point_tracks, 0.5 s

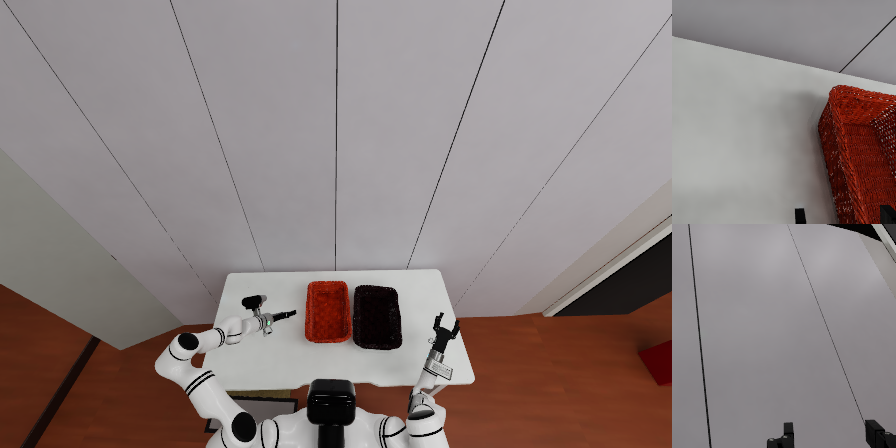R 467 394 1128, 44 -87 22, 90 43 -9, 62. L -217 401 1224, 41 10 91, 89 -25 -38, 62. Camera 1330, 1 -67 -74
0: (438.7, 347.7, 1.102)
1: (439.7, 314.9, 1.132)
2: (458.3, 324.0, 1.125)
10: (270.7, 319.2, 1.115)
11: (295.1, 312.4, 1.209)
12: (280.0, 314.6, 1.240)

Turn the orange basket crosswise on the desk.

10: (281.9, 315.2, 1.132)
11: (305.3, 310.6, 1.225)
12: (290.1, 314.0, 1.253)
